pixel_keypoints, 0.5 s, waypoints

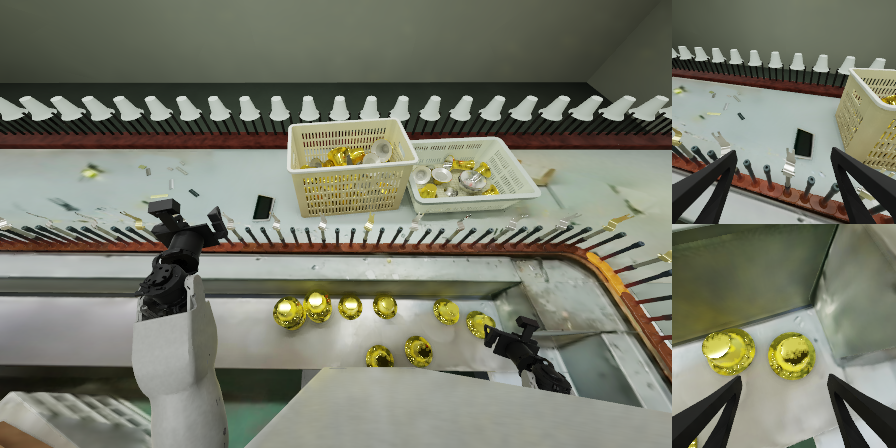R 551 363 702, 22 -12 97, 95 26 -18, 81. L -346 -23 528, -23 -66 72, 97 -21 13, 90. Base. Head 0 58. Camera 944, 0 -53 -85

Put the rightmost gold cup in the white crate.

R687700516650654512679670515 L350539500384480499343493501 B500500500
